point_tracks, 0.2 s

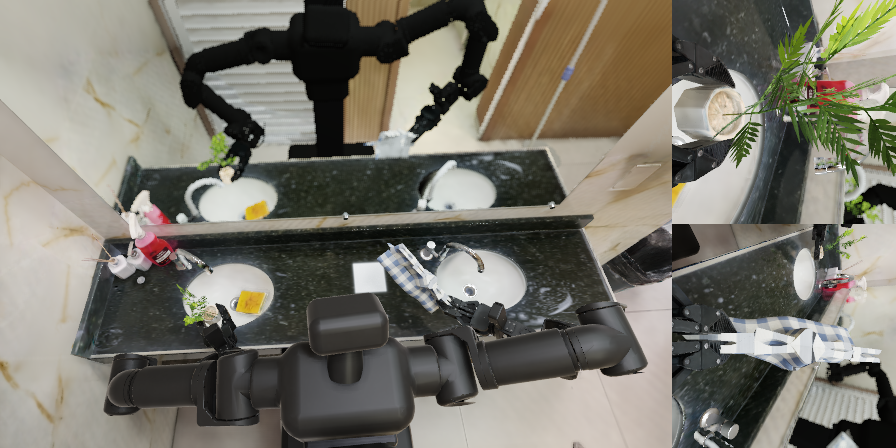R 327 236 1118, -74 -26 62, 55 -77 32, 7. L -431 299 1234, -55 -51 66, 81 -52 27, 59. Camera 1272, -1 -49 -87
0: (480.3, 316.8, 1.044)
1: (440.0, 304.0, 1.114)
2: (443.9, 296.7, 1.122)
10: (221.4, 336.8, 1.154)
11: (219.8, 304.9, 1.244)
12: (198.8, 318.5, 1.223)

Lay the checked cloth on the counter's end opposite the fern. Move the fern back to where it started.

0: (502.3, 332.2, 1.020)
1: (463.4, 309.5, 1.092)
2: (467.4, 304.9, 1.098)
10: (204.8, 334.8, 1.157)
11: (197.2, 306.3, 1.241)
12: (180.7, 320.0, 1.219)
